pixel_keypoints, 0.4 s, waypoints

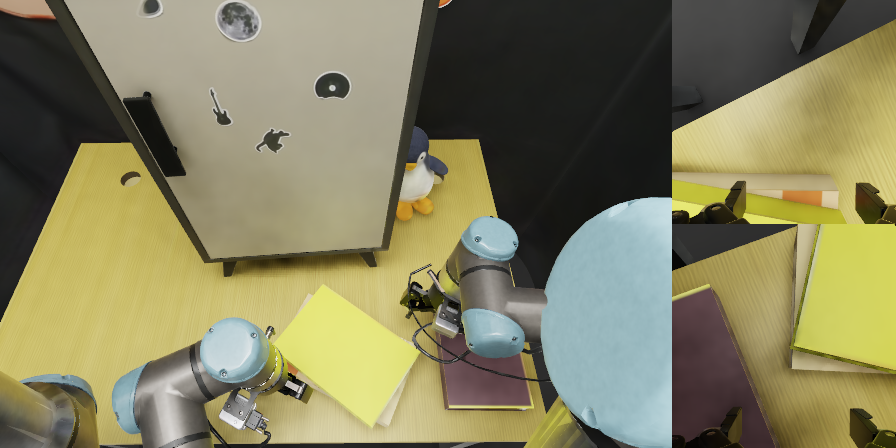R 193 207 855, -12 60 79, -91 -39 16, 88. L -109 293 779, 5 46 89, -90 -37 25, 87. Camera 918, -1 -53 -84

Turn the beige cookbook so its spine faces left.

R603607505612665501563632507 L429719500418712501468753499
